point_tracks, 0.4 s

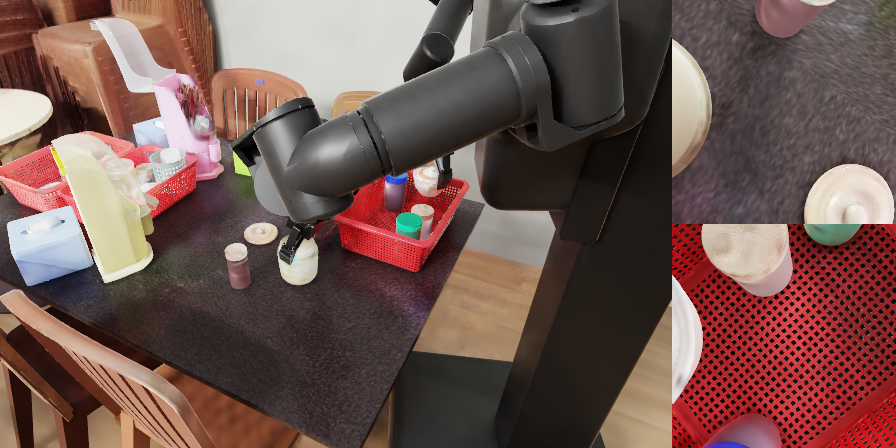R 226 -106 1150, 0 82 57, -37 -53 76, 85. L -82 53 1019, -30 68 67, 47 -51 73, 84. Camera 700, 0 -82 -57
0: (436.5, 132.9, 1.082)
1: (442.4, 190.0, 1.110)
2: (419.4, 169.9, 1.191)
10: (312.4, 209.2, 0.939)
11: (309.6, 236.1, 1.056)
12: (283.8, 262.8, 0.981)

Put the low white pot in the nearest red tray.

0: (436.8, 135.6, 1.088)
1: (441.0, 191.0, 1.122)
2: (420.8, 173.1, 1.192)
10: (311.3, 209.2, 0.940)
11: (310.2, 234.3, 1.063)
12: (280.6, 264.2, 0.978)
